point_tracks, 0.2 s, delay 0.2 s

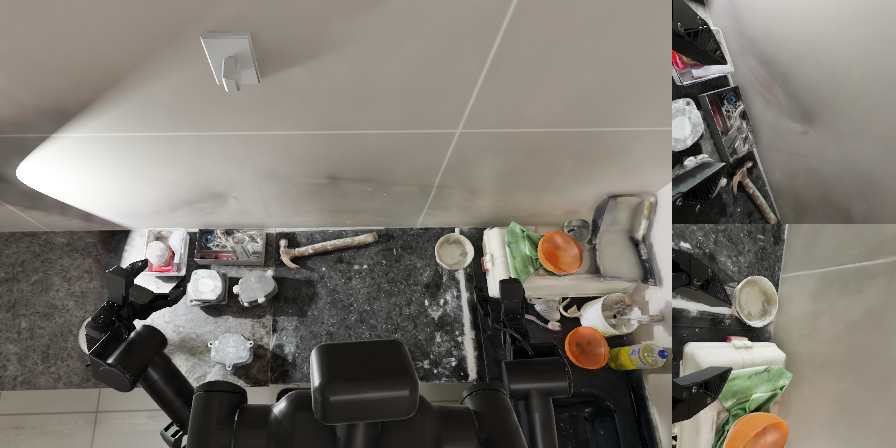R 423 156 1256, 10 -45 89, 98 -11 -16, 70. L -417 108 1187, 29 -50 82, 93 35 -12, 103. Camera 1434, -1 -36 -93
0: (504.8, 310.1, 1.149)
1: (477.6, 284.0, 1.263)
2: (512.5, 281.1, 1.248)
10: (139.9, 296.6, 1.089)
11: (192.0, 275.8, 1.180)
12: (148.7, 258.2, 1.195)

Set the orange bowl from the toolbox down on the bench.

0: (538.4, 282.2, 1.134)
1: (518.3, 259.2, 1.250)
2: (545.6, 257.6, 1.230)
